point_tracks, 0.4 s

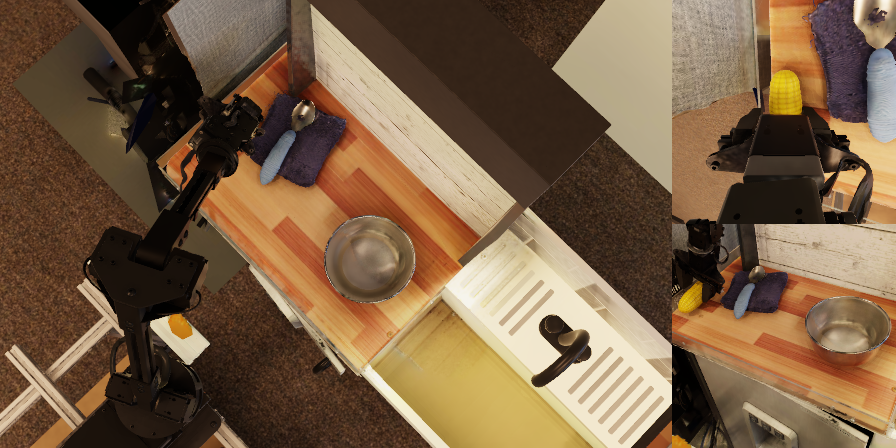R -155 -131 1177, -26 -9 96, 65 72 24, 40. Camera 1163, 0 -18 -98
0: (234.5, 125.7, 1.061)
1: (206.4, 111.0, 1.170)
2: (236.7, 144.0, 1.184)

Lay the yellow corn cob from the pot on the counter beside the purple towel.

0: (232.0, 120.1, 0.989)
1: (207.8, 112.9, 1.104)
2: (249.3, 156.3, 1.110)
